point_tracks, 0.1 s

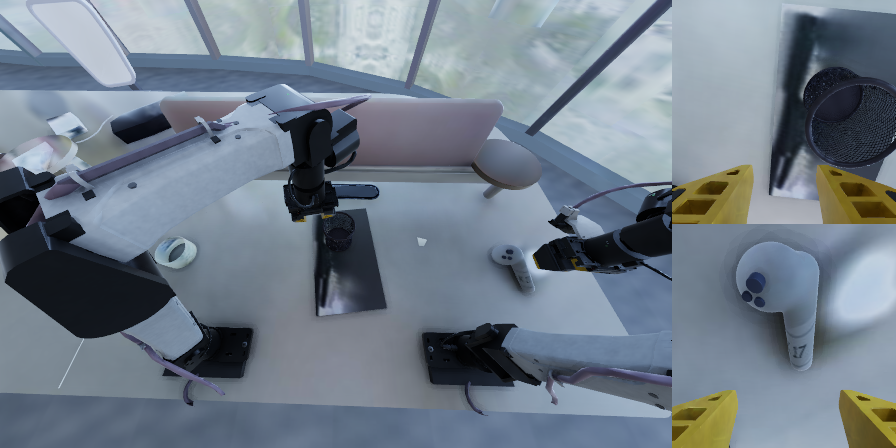R 518 95 446, 0 46 89, 100 4 -2, 59. L -54 -21 448, -4 43 90, 98 -16 12, 36. Camera 560, 0 -45 -89
0: (623.4, 246.1, 0.339)
1: (537.6, 263.3, 0.446)
2: (571.5, 264.8, 0.445)
10: (309.0, 183.8, 0.340)
11: (325.0, 213.4, 0.451)
12: (301.7, 217.1, 0.445)

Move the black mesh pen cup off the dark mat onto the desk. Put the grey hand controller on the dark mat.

0: (618.5, 246.5, 0.346)
1: (535.6, 264.0, 0.453)
2: (568.6, 264.8, 0.452)
10: (314.5, 183.1, 0.344)
11: (330.4, 212.8, 0.455)
12: (307.3, 217.2, 0.448)
